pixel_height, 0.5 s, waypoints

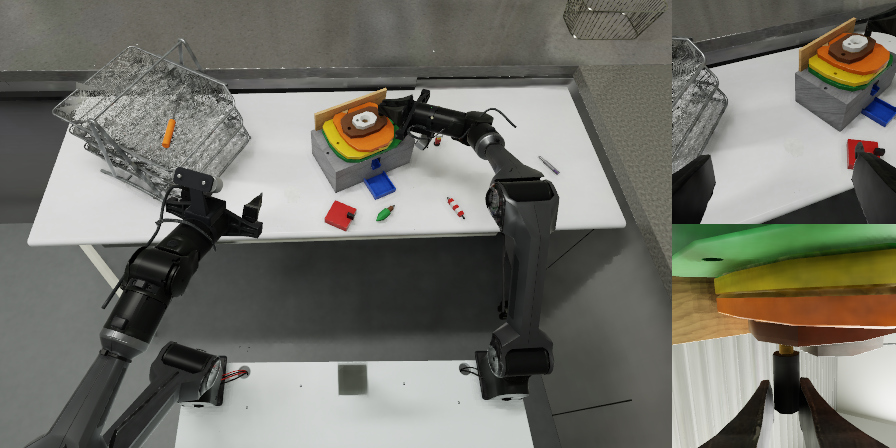R 125 720 716, -86 18 47, -48 -2 -88, 14. L -170 601 388, 25 46 85, 96 2 -29, 84. Camera 895, 1 87 49, 100 -1 0

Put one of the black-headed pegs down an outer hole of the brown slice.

R385110168500499499513
